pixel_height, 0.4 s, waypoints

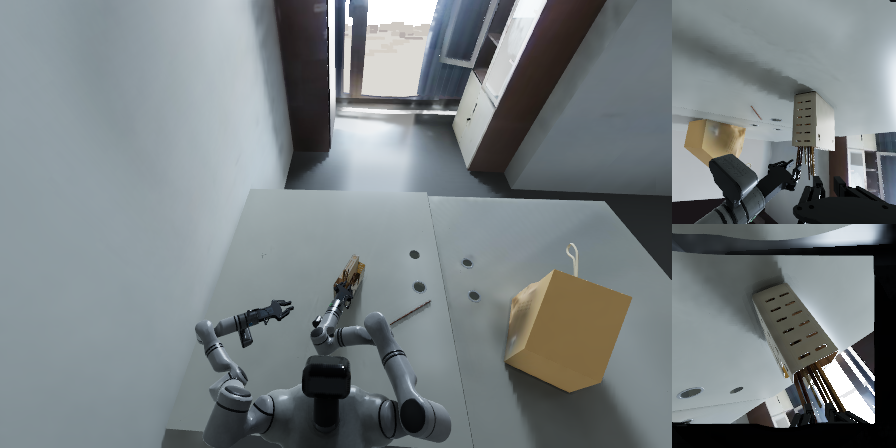R 45 1128 560, 31 45 84, -77 -40 49, 19. L -197 1122 464, 86 28 43, -47 7 88, 19. Camera 1349, 0 78 63, 100 0 0

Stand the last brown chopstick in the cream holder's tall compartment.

R357293172501551558501 L290306227500500500501
